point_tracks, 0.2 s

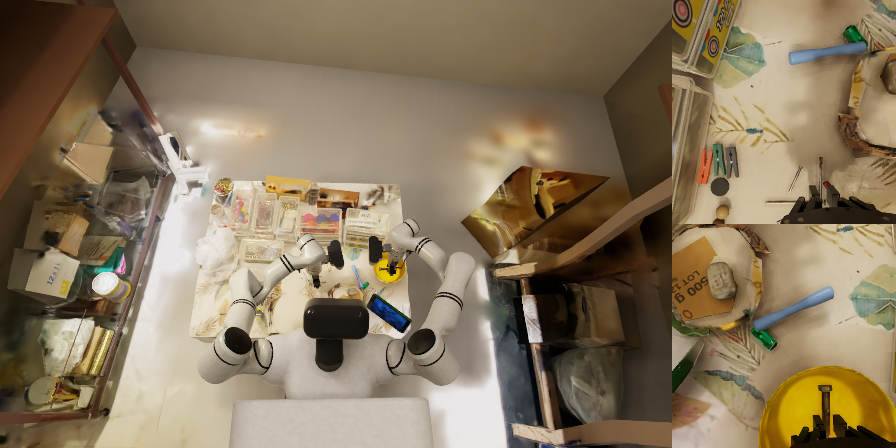R 206 168 1421, -2 45 89, 0 -89 45, 17. L -74 209 1387, 1 44 90, 18 88 -43, 14. Camera 1365, 2 -46 -89
0: (394.9, 255.9, 1.314)
1: (390.0, 272.3, 1.412)
2: (389.4, 263.2, 1.429)
10: (314.2, 269.3, 1.279)
11: (317.0, 284.1, 1.379)
12: (315.6, 275.4, 1.394)

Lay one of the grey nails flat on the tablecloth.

0: (396.1, 254.0, 1.296)
1: (391.1, 270.8, 1.394)
2: (390.5, 261.4, 1.411)
10: (318.3, 269.1, 1.280)
11: (319.3, 284.5, 1.379)
12: (318.3, 276.1, 1.394)
